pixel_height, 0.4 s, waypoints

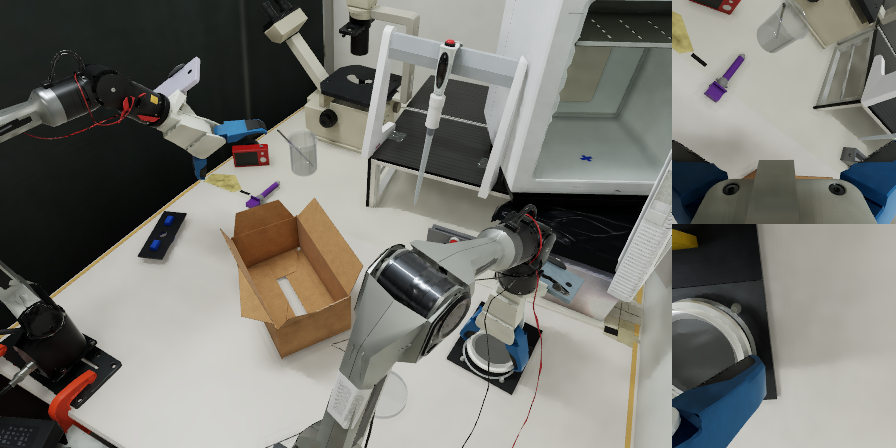R 275 788 503, 8 99 8, 76 -1 -65, 88. L -203 600 834, 53 71 47, 79 -61 3, 45. Camera 820, 0 69 72, 100 1 0

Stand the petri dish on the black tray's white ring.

R492351019500500500488 L237153220500500500501
